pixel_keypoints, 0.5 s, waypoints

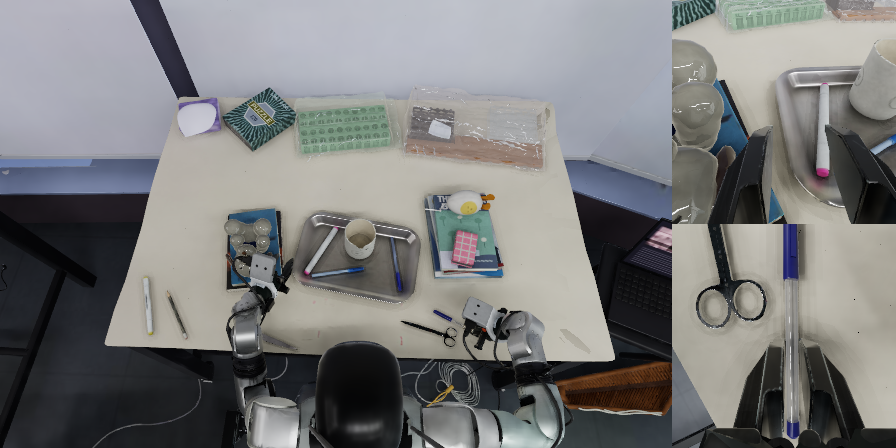R 316 245 1034, -39 20 90, 50 -77 39, 8. L -122 83 1023, 38 -61 70, 93 26 -27, 32. Camera 1052, -2 -45 -89

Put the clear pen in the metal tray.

R672650481633656484636645482 L400632477431571484406567480
